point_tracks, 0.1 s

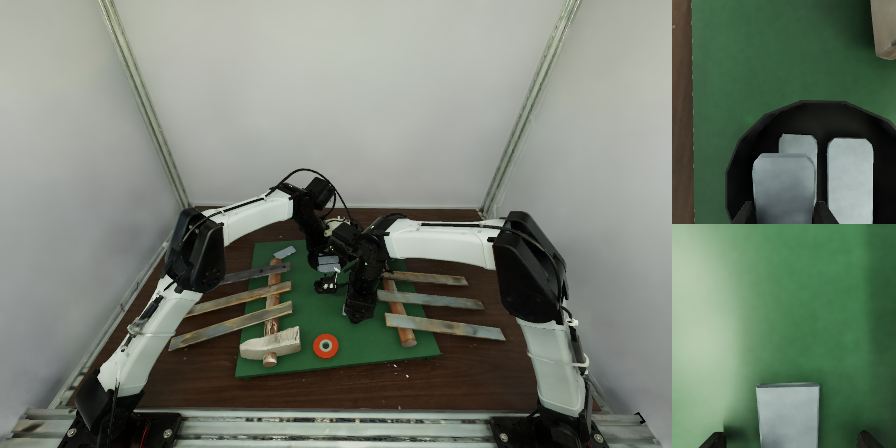R 50 207 713, -15 76 64, 14 -62 77, 64. L -26 71 862, 32 55 77, 13 78 -61, 29. Camera 665, 1 -77 -63
0: (366.6, 276.6, 0.636)
1: (354.5, 322.8, 0.680)
2: (357.6, 293.9, 0.745)
10: (311.7, 225.8, 0.769)
11: (328.1, 254.6, 0.847)
12: (326.3, 241.0, 0.877)

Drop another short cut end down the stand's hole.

0: (366.5, 276.6, 0.636)
1: (354.5, 322.7, 0.681)
2: (357.5, 294.0, 0.745)
10: (311.7, 226.0, 0.769)
11: (327.8, 252.7, 0.851)
12: (326.5, 242.9, 0.872)
